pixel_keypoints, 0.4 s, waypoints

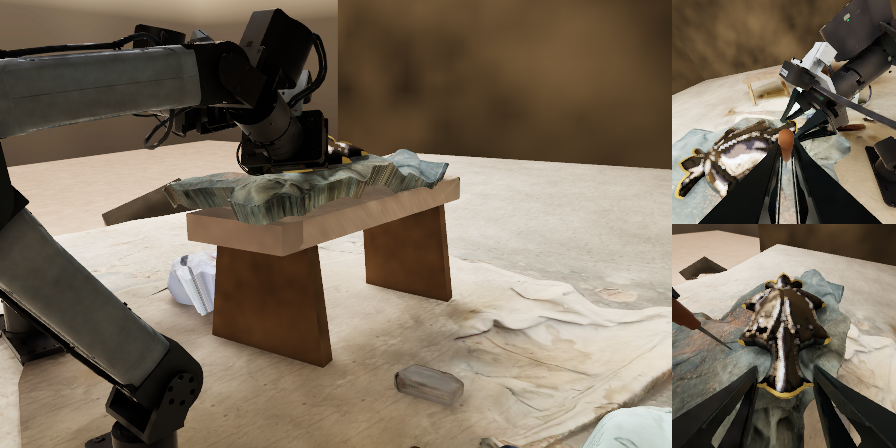R -49 -84 779, 21 24 95, 98 -6 -20, 57. L -128 -154 811, 87 26 -43, -50 36 -79, 13. Camera 415, 0 -97 -24

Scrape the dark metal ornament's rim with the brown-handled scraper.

R437356500452410495478407505 L352315503410338509419334496
